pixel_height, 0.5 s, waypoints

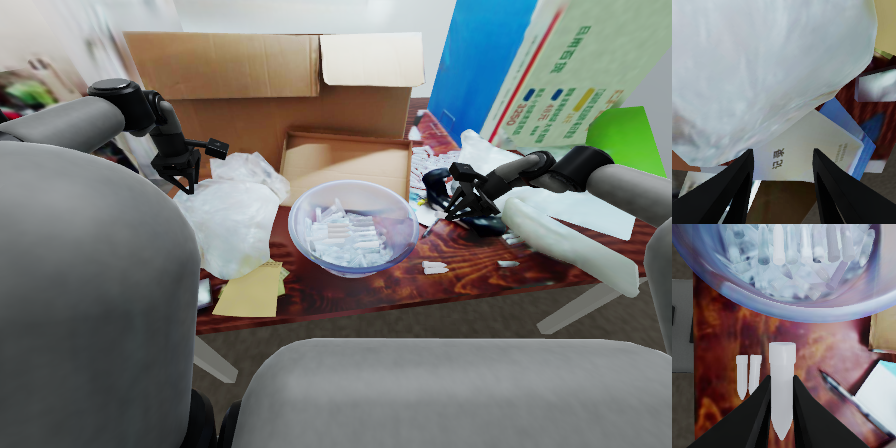R 281 408 428, -61 79 0, -2 -1 100, 14. L -353 346 469, -4 100 -1, 17 -1 -99, 40. Base. Camera 572, 0 72 70, 100 0 0

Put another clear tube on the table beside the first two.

R437246047500500500496 L191185225500500500499 B500500499
